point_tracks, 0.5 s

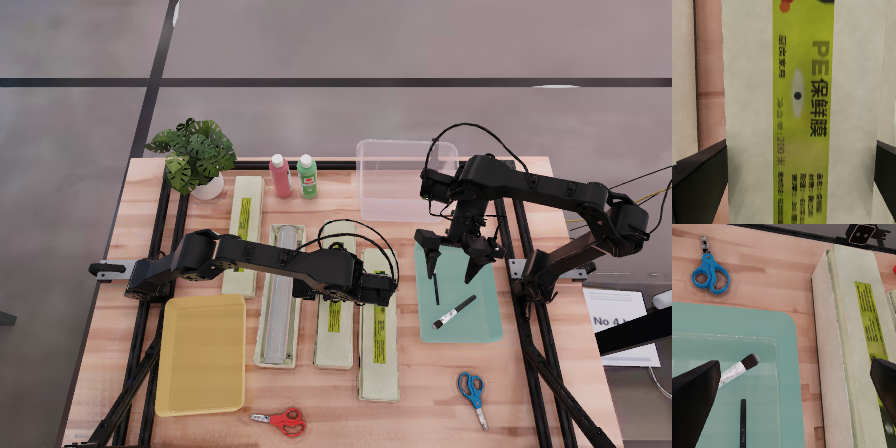R 236 108 884, -20 93 30, -97 -15 -20, 79. L 0 148 961, 1 20 98, 100 5 -2, 70. Camera 1025, 0 -43 -90
0: (466.1, 222.1, 0.848)
1: (470.5, 278.5, 0.894)
2: (427.2, 272.7, 0.874)
10: (335.5, 286.5, 0.843)
11: (356.0, 290.1, 0.960)
12: (316.4, 288.2, 0.962)

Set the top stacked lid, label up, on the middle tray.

0: (466.1, 222.1, 0.848)
1: (470.7, 278.5, 0.894)
2: (427.0, 272.7, 0.874)
10: (336.7, 282.8, 0.857)
11: (348.2, 289.3, 0.973)
12: (325.0, 288.3, 0.974)
